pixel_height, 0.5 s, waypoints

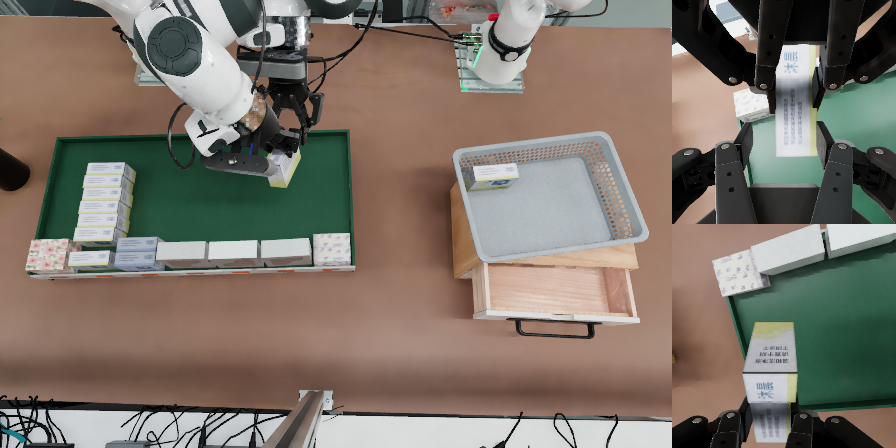R -114 718 395, 21 97 12, -96 18 20, 33. L -97 722 425, -3 74 -67, -96 16 22, 57. Camera 1071, 0 95 32, 100 0 0

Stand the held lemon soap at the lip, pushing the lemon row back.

R268159350501489503467 L333115385511462514500
